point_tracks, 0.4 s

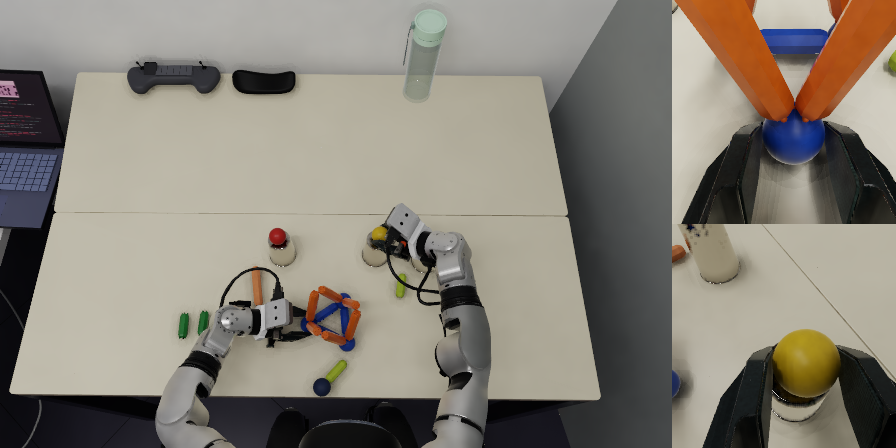R 87 22 1001, -71 -14 68, 51 -78 37, 33. L -58 199 1010, 88 13 46, 8 91 -41, 34. Camera 1020, -1 -42 -91
0: (431.7, 245.7, 0.919)
1: (373.7, 245.9, 0.991)
2: (386.5, 224.6, 1.011)
10: (248.6, 321.7, 0.955)
11: (307.3, 337.9, 0.999)
12: (305.8, 311.1, 1.021)

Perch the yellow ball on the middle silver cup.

0: (430.0, 246.6, 0.924)
1: (376.2, 240.7, 1.002)
2: (381.0, 232.5, 1.010)
10: (248.6, 321.8, 0.955)
11: (306.8, 329.4, 1.006)
12: (306.2, 319.4, 1.015)
